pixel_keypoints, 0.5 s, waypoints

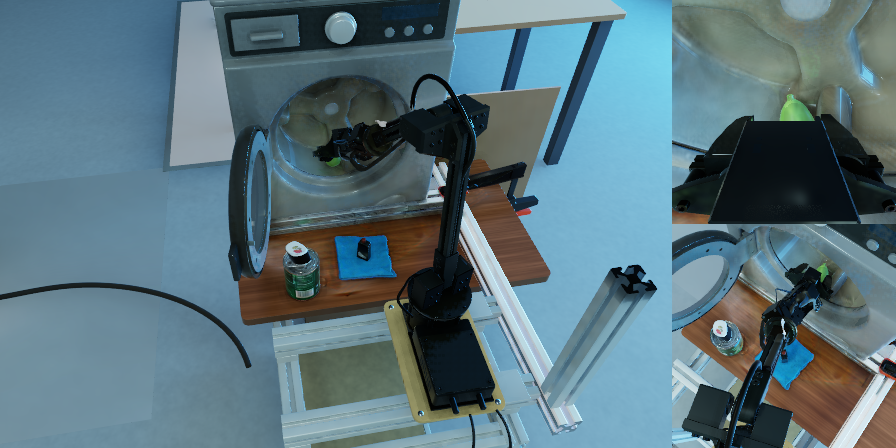R -7 -144 1040, -30 -11 95, 95 -15 28, 43. Camera 806, 0 -70 -72

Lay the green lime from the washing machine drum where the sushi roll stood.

R497423505475405509503406500
